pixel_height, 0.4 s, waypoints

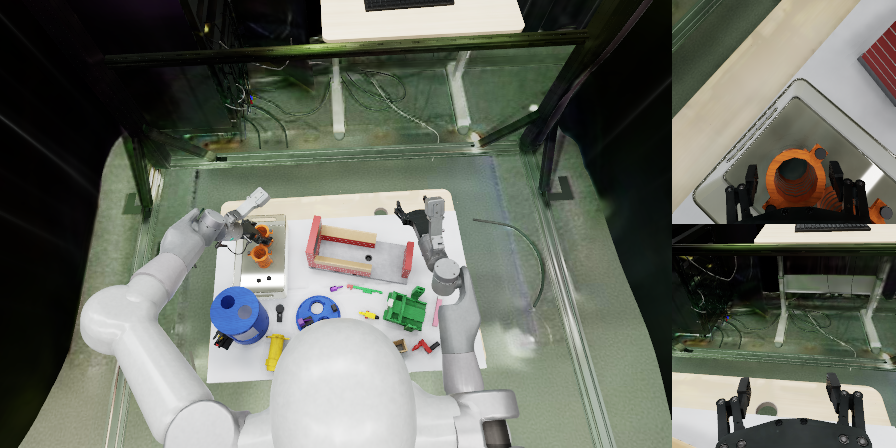R 195 1005 547, -19 27 95, 98 -1 19, 70. L -260 1146 527, 34 87 37, 73 0 -69, 68. Camera 1229, -2 90 43, 100 2 0

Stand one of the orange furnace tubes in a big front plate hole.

L262232079500500500501
